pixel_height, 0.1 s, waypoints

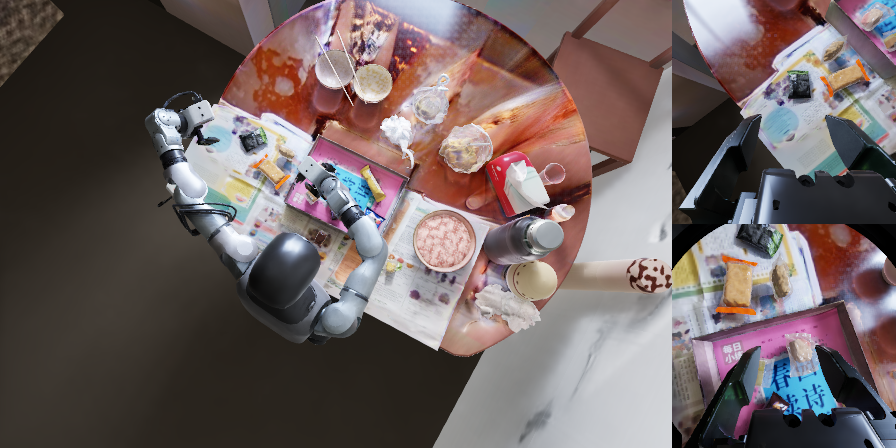R -59 1246 299, -36 80 47, 68 -12 72, 61. L -341 1166 411, 49 84 22, 37 3 -93, 72. Camera 1320, 0 99 12, 100 0 0

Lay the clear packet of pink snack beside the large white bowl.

R319173080501499498501 L212128155500500500501
